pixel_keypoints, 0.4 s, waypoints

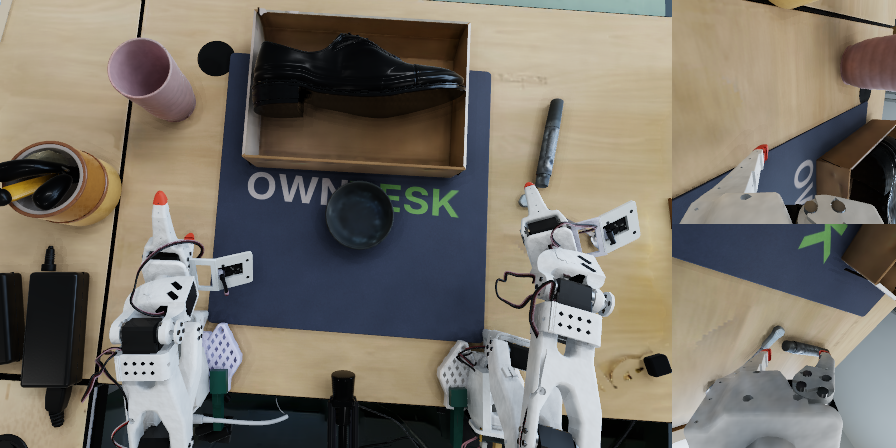R 257 -13 509, 23 -49 84, -41 -83 -38, 47. L -191 9 509, -3 -60 80, 11 -80 -59, 115. Camera 555, 1 -12 -99

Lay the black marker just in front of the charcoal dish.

R743477505730451497697403535
